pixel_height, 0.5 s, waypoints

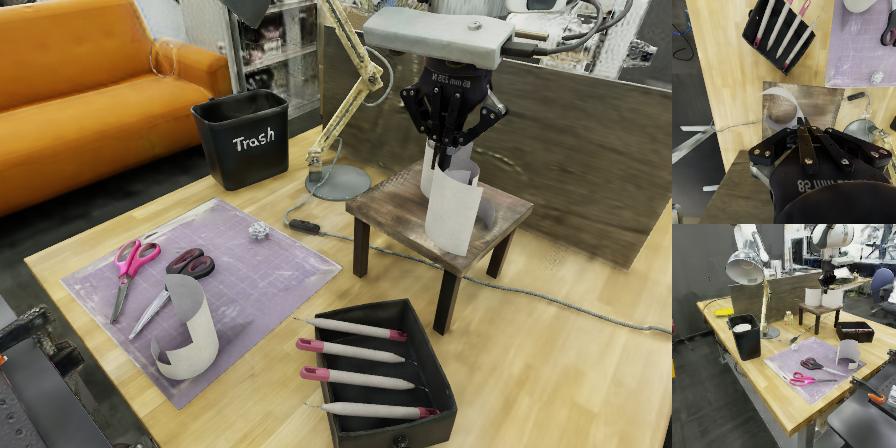R 133 249 460, -1 100 -1, -76 0 65, 3. Camera 486, 0 61 79, 100 1 0

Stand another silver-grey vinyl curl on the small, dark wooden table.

R441158239501500499497
